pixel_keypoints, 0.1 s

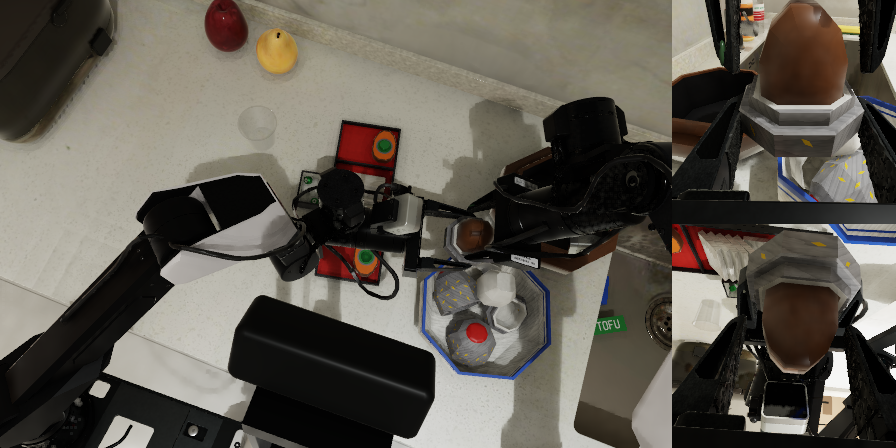R 174 10 607, -47 19 86, -14 95 -28, 58. L 175 23 645, 99 12 -11, -15 95 -28, 64. Camera 781, 1 -28 -96

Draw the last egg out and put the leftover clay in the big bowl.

R716482504637472502633552504 L541509500627563503631488497
